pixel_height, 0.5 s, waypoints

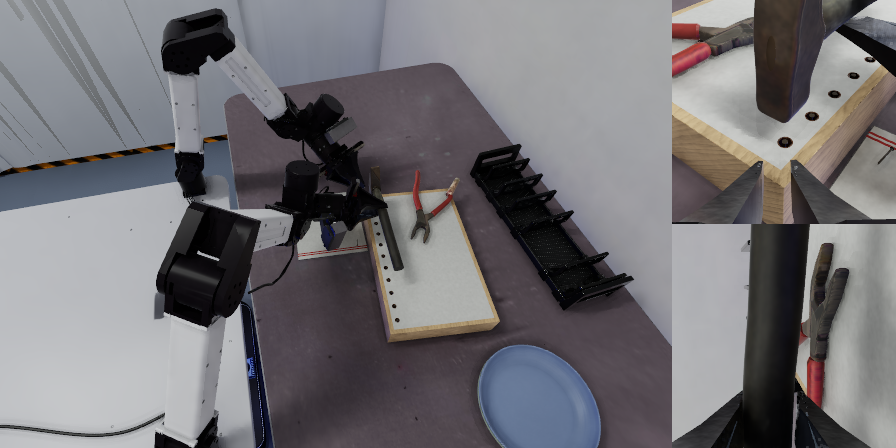R 94 607 461, 97 20 12, -20 98 4, 21. L 53 646 556, 65 37 -66, -71 -2 -70, 12. Camera 719, 0 82 57, 100 0 0

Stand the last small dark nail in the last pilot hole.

R387206132484489509479 L351178090500500500511
